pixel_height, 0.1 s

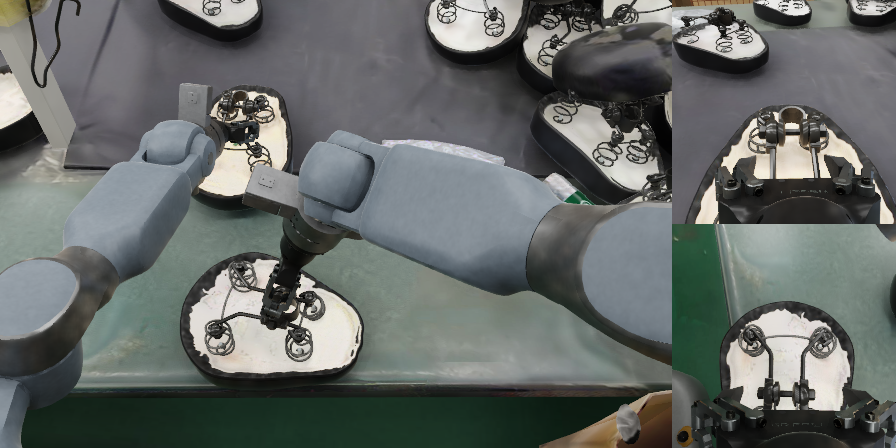R -91 774 411, -34 94 8, 22 0 98, 103. L -189 837 790, 12 61 78, 99 0 -15, 76. Camera 944, 0 83 56, 100 0 0

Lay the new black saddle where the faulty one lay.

R268290157500500499481 L235122107500500500501
